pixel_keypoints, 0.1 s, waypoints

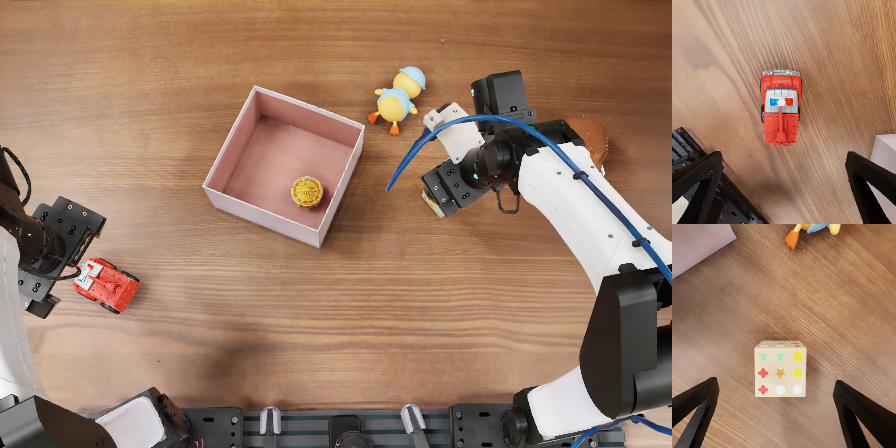R 175 -69 856, -19 5 98, 81 -56 18, 84. L -345 53 744, -4 26 97, 43 -87 25, 92. Camera 884, 1 -31 -95

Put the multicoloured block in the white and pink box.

R650418512587466510642408511 L198533509262509507218617509
